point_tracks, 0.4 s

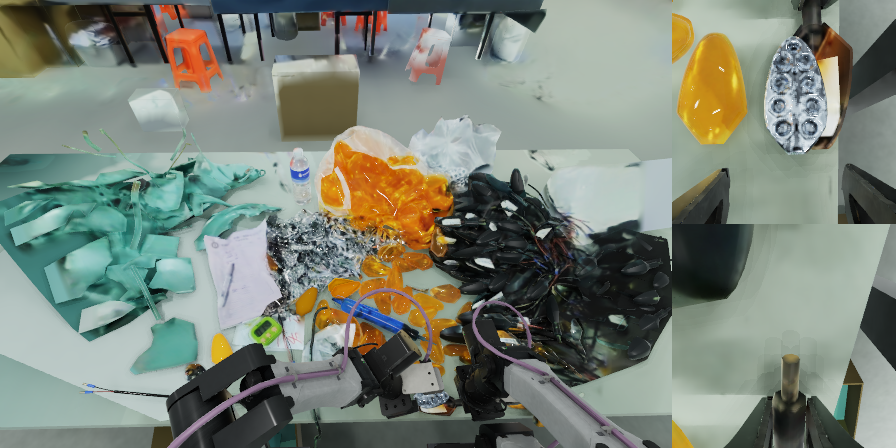R 295 400 724, 0 67 74, 12 74 -67, 15. L 160 367 702, 57 51 65, 10 74 -67, 54. Camera 827, 0 -67 -74
0: (484.6, 385.1, 0.635)
1: (463.2, 392.5, 0.736)
2: (469.3, 409.6, 0.712)
10: (383.1, 380.7, 0.624)
11: (413.4, 410.4, 0.677)
12: (404.8, 373.5, 0.727)

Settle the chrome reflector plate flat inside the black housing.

0: (483.7, 384.0, 0.638)
1: (460.9, 389.4, 0.741)
2: (466.3, 404.6, 0.721)
10: (391.6, 382.0, 0.624)
11: (421.4, 410.2, 0.679)
12: (411.5, 373.9, 0.728)
